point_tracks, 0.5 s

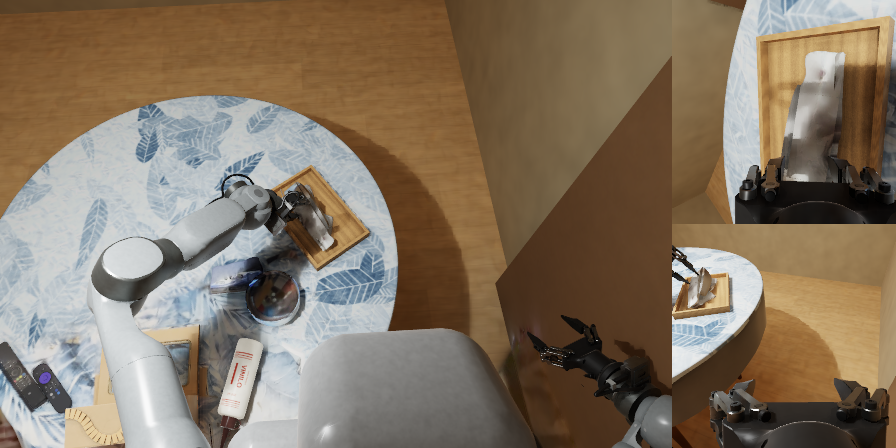R 457 221 1098, -34 -37 86, 91 -37 20, 89. L -91 -41 1376, 38 0 92, -66 70 28, 50. Camera 1279, -1 -46 -89
0: (588.9, 359.0, 0.994)
1: (525.2, 336.2, 1.087)
2: (566.8, 315.6, 1.108)
10: (281.3, 207.9, 1.265)
11: (294.4, 218.0, 1.385)
12: (310.7, 199.9, 1.366)

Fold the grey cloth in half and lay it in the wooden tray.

10: (265.2, 206.4, 1.194)
11: (280.2, 217.0, 1.314)
12: (297.5, 197.9, 1.295)
